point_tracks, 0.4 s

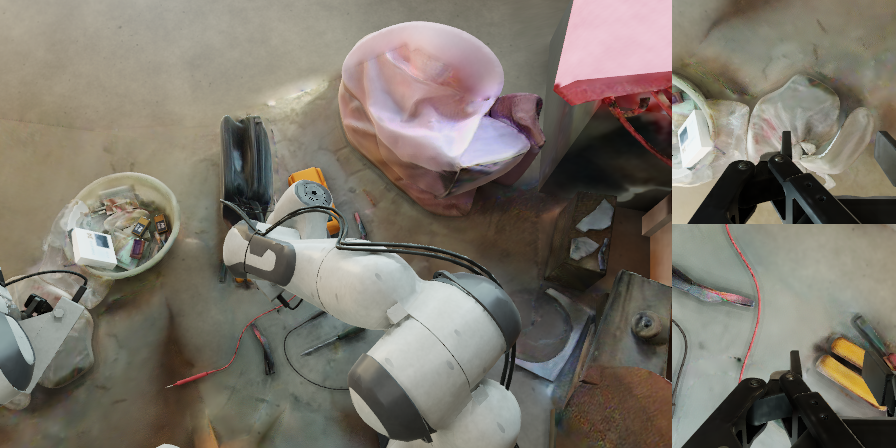R -179 113 1259, -41 48 77, -67 -73 10, 49. L -504 206 972, -9 36 93, -42 83 -36, 63. Camera 1315, 0 -40 -92
0: (271.8, 251.4, 1.166)
1: (264.3, 287.7, 1.256)
2: (243.5, 264.2, 1.263)
10: (4.2, 333.7, 0.860)
11: (20.3, 369.1, 0.957)
12: (50.3, 324.4, 0.987)

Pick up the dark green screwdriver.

0: (303.3, 259.6, 1.173)
1: (290.6, 295.4, 1.260)
2: (272.2, 270.0, 1.269)
10: (4.3, 333.7, 0.860)
11: (20.5, 369.0, 0.957)
12: (50.3, 324.6, 0.987)
